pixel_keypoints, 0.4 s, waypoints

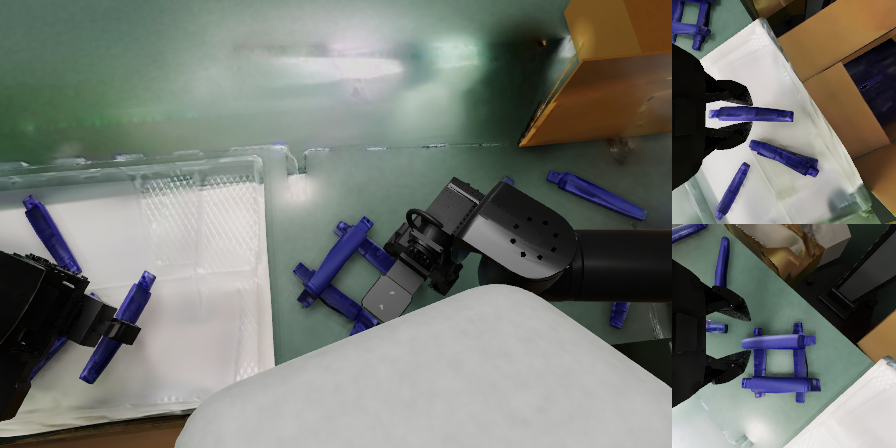R 124 73 824, 0 30 95, -78 -60 19, 57. L -324 152 781, 1 30 95, -91 -40 13, 31. Camera 869, 0 -30 -95

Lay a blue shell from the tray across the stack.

R626494513629553510588504512 L343617505360635500373635509
